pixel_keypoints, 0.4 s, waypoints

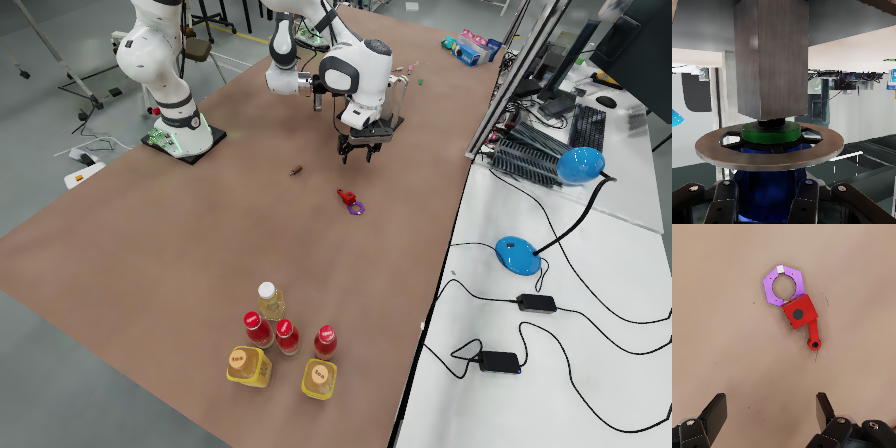R 68 -216 939, -9 57 82, -97 12 -19, 79. L 71 -577 1156, 100 0 7, -4 -83 56, 40. Camera 767, 6 -56 -83

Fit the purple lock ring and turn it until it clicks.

R526427496535457503507471491 L488292500516292490517296510
